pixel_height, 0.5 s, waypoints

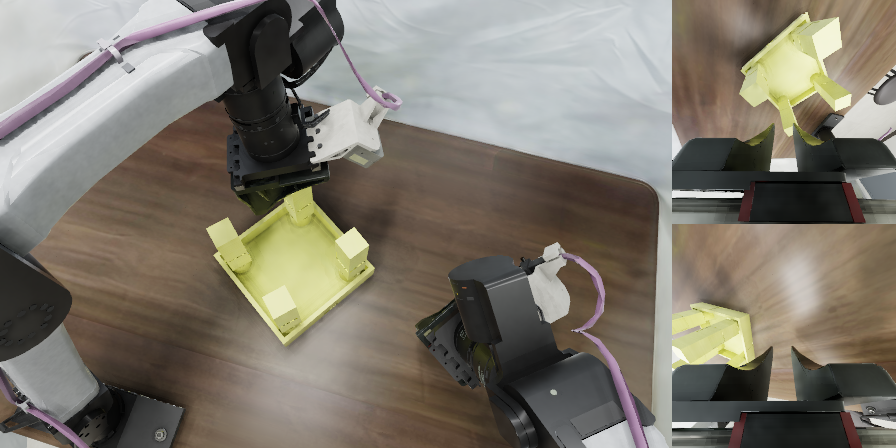R 122 610 98, -5 88 47, 66 38 -65, 28. L -86 516 241, 15 98 -16, 12 -18 -98, 29. Camera 683, 0 93 37, 100 0 0

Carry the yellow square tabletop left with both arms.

R377320080505509500499 L232190137485456479499
